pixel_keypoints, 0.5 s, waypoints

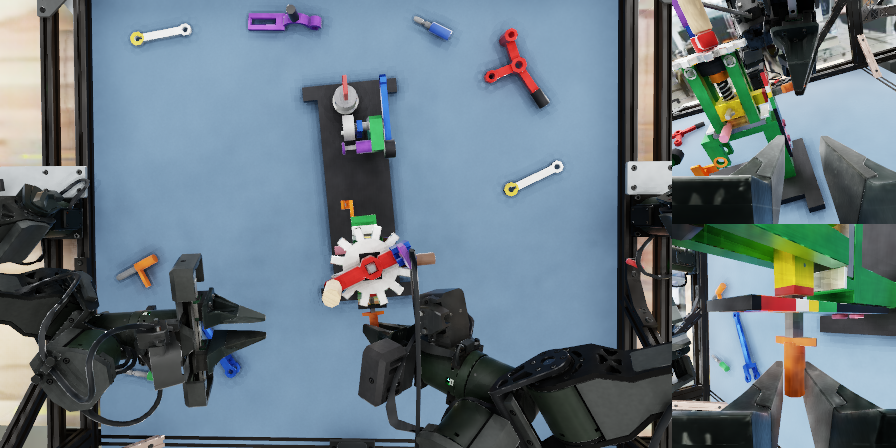R 50 138 550, -69 -20 70, 72 -8 69, 10. L -101 130 542, 99 -3 11, 0 96 30, 21. Camera 697, -3 2 -100

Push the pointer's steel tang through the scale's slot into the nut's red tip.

R621713500534655506543650493 L322661501421676501420629499
